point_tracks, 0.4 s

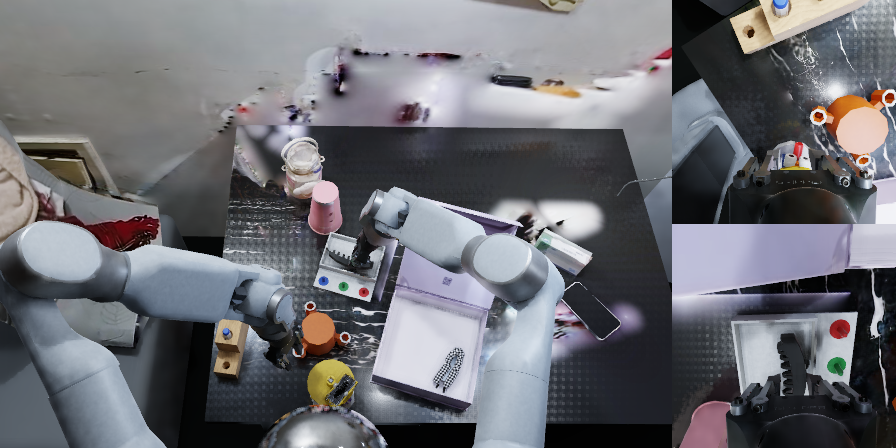R 41 91 1451, -29 41 87, -29 82 -48, 30. L -89 288 1235, 15 56 81, 48 -76 44, 35. Camera 1344, 1 -49 -87
0: (368.7, 242.5, 1.347)
1: (355.2, 252.2, 1.463)
2: (349.5, 269.5, 1.439)
10: (281.2, 337.5, 1.138)
11: (300.7, 349.3, 1.247)
12: (287.3, 371.9, 1.223)

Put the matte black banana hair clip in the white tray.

0: (368.6, 242.2, 1.347)
1: (355.7, 249.1, 1.467)
2: (348.2, 271.8, 1.435)
10: (281.1, 337.5, 1.138)
11: (300.8, 349.2, 1.248)
12: (287.2, 372.1, 1.223)
